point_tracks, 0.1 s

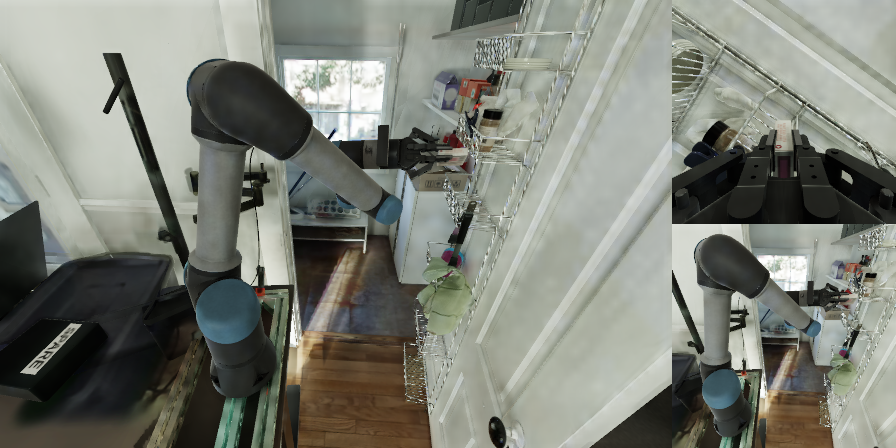R 264 -173 662, 97 5 -24, -6 100 -4, 13. Camera 650, 2 -84 -54
0: (393.7, 154.3, 0.691)
1: (443.8, 146.8, 0.663)
2: (443.3, 160.2, 0.662)

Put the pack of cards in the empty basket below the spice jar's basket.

0: (398.7, 169.6, 0.761)
1: (443.3, 164.2, 0.742)
2: (443.5, 171.3, 0.740)
